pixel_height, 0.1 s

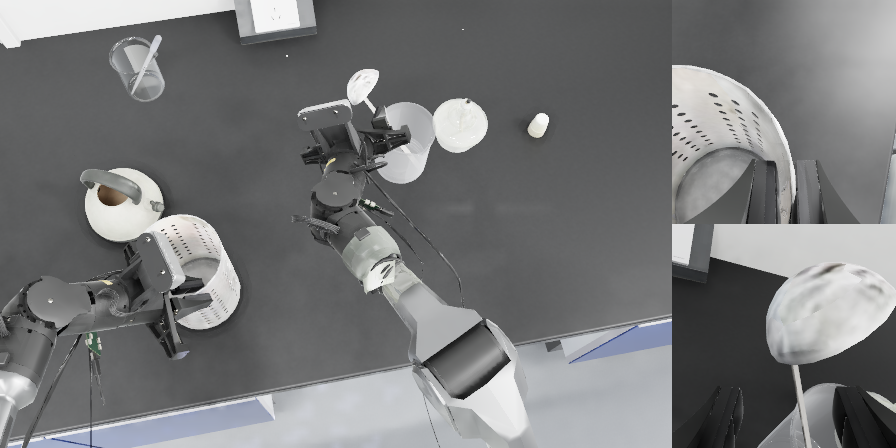R 40 828 517, 20 42 89, 90 -43 0, 43. L -185 821 243, 62 73 31, 47 -2 -88, 5. Camera 990, 0 92 39, 100 0 0

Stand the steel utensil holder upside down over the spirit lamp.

R356132156487481513542 L199277213496489482495
